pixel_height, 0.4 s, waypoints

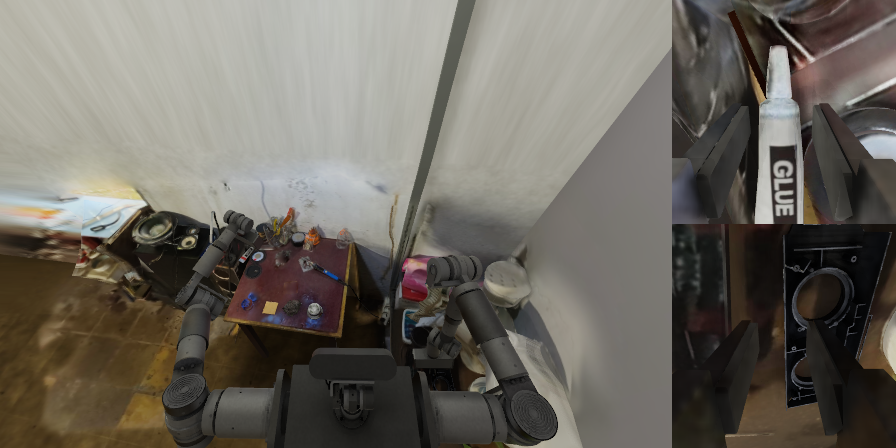R 379 1339 316, 17 97 -16, 98 -18 -5, 21. L -430 1095 817, 1 97 26, 88 12 -46, 29. Camera 1470, -2 76 65, 100 2 0

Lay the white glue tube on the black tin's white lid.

R432371131500500500501 L253246363500500500499
